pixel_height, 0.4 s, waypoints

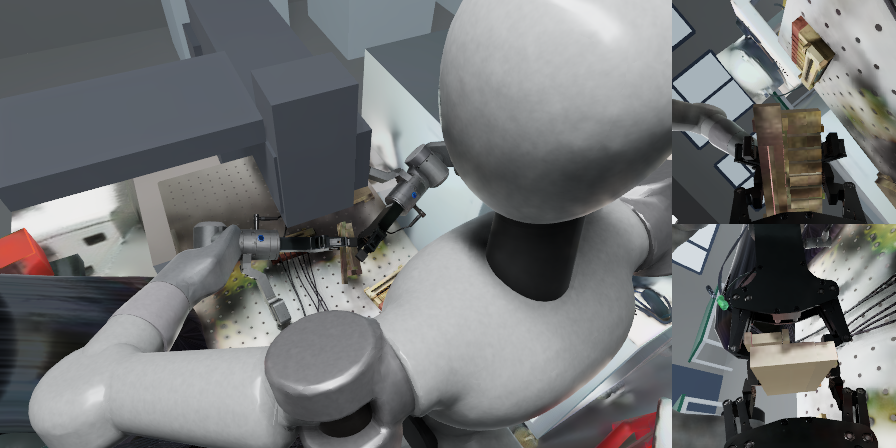R 40 724 536, -62 23 -75, -33 80 51, 70. L 16 707 550, 94 26 22, -34 80 49, 53. Camera 816, 0 76 65, 100 0 0

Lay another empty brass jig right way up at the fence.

R356255092500500500501 L313227126482459502459
